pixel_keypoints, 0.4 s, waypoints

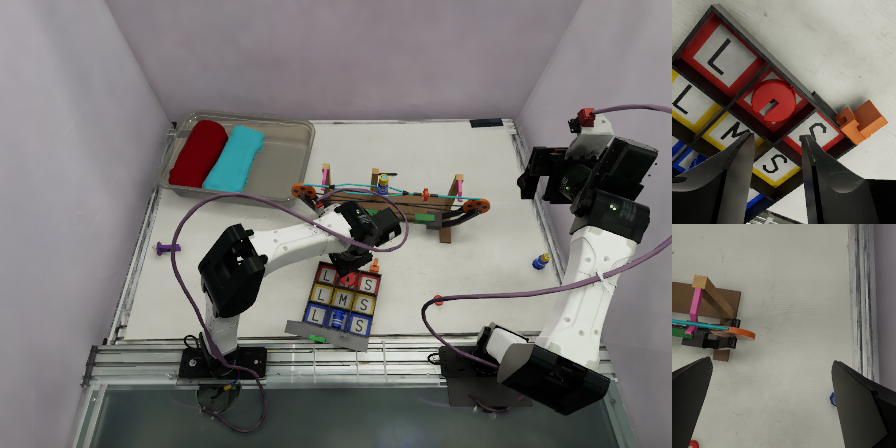R 417 -90 764, 0 -49 87, 100 -1 -1, 82. L 30 102 937, -16 19 97, 85 -46 23, 32. Camera 944, -2 -50 -86

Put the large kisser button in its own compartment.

R739473500 L522565538522562534502580534
